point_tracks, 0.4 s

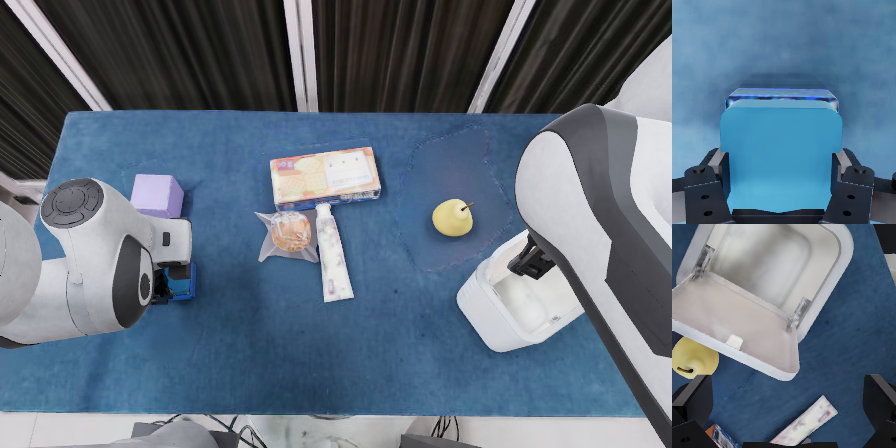R 241 18 589, -11 43 90, -47 77 -43, 85. L -298 93 833, -1 36 93, 9 93 -36, 50. Camera 853, 0 -37 -93
0: (583.3, 190.8, 0.481)
1: (539.9, 206.7, 0.611)
2: (515.3, 272.6, 0.566)
10: (142.3, 256.6, 0.721)
11: (167.2, 296.1, 0.821)
12: (168.7, 257.7, 0.846)

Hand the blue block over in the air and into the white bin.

0: (520.1, 161.9, 0.512)
1: (486.5, 197.2, 0.639)
2: (452.4, 246.2, 0.582)
10: (142.2, 253.9, 0.708)
11: (168.2, 291.5, 0.809)
12: (169.4, 259.3, 0.830)
